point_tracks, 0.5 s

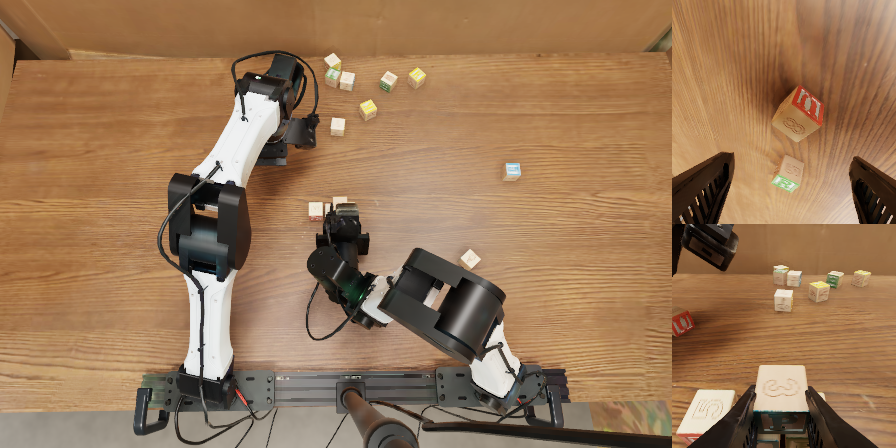R 9 -30 900, -3 -83 55, 100 -2 1, 29. L -150 -165 924, -25 13 96, 13 99 -10, 72. Camera 893, 0 -32 -95
0: (342.2, 260.7, 0.833)
1: (328.2, 209.6, 0.899)
2: (352.2, 209.1, 0.900)
10: (271.1, 126.3, 0.809)
11: (267.1, 167.2, 0.919)
12: (262.3, 124.9, 0.929)

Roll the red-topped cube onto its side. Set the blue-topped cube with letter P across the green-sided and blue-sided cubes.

0: (342.2, 260.7, 0.833)
1: (330.8, 209.6, 0.899)
2: (349.7, 209.2, 0.900)
10: (249.7, 115.5, 0.777)
11: (283.0, 148.3, 0.891)
12: (246.4, 124.7, 0.901)
